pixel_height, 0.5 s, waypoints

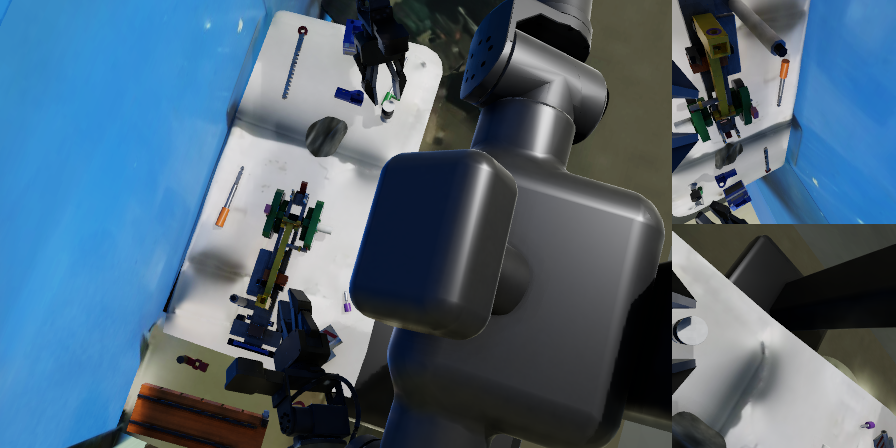R 95 1071 464, 17 76 -62, -96 -1 -28, 38. L -73 991 60, -20 50 84, 53 -67 52, 27. Camera 1150, 0 98 19, 100 0 0

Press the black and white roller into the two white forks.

R386093076500501500501 L292303159500500500502
